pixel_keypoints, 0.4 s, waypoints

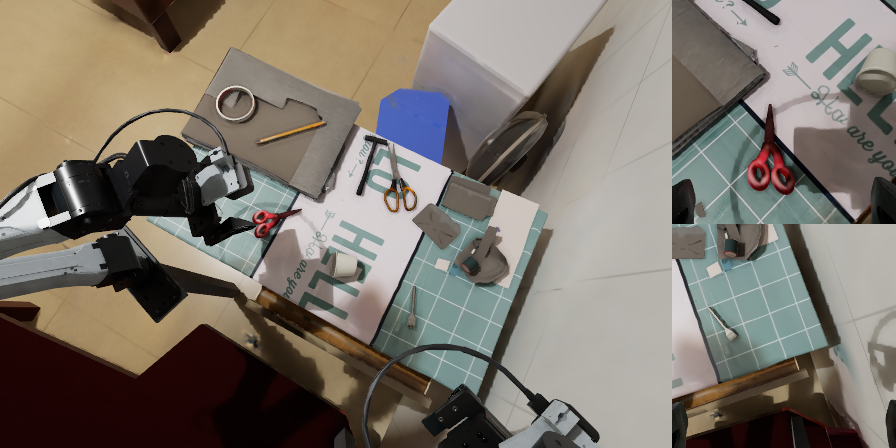R 185 239 454, 33 -10 94, 69 70 -17, 98. L -164 -36 661, 61 2 79, 34 90 -28, 85. Camera 815, 0 -22 -97

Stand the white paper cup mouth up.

L370500567439545535432467531
